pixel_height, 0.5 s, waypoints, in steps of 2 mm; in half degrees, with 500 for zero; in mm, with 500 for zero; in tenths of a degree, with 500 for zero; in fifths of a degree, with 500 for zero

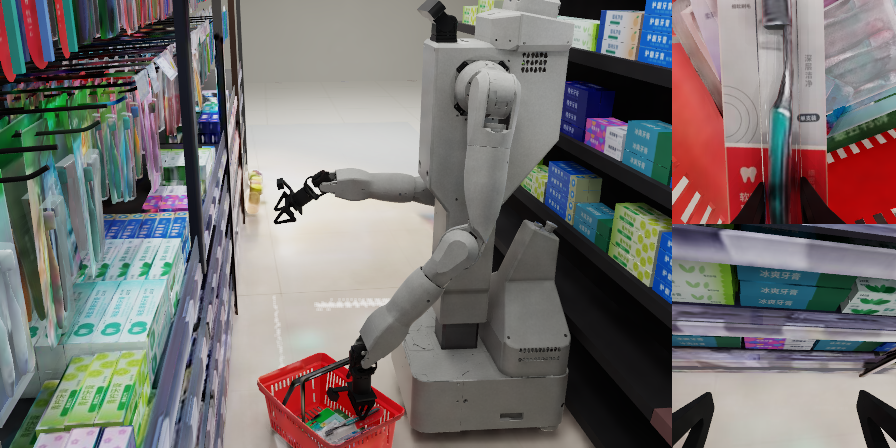R -211 797 2276, -80 60 5, -6 -16 99, 89. L 76 1253 1731, -1 100 -1, -27 1 96, 21. Base. Head 0 43. Camera 1414, 0 34 94, 100 0 0

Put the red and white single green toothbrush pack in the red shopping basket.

R277215309500500500500 L357417074502500497516 B500500500 E500501
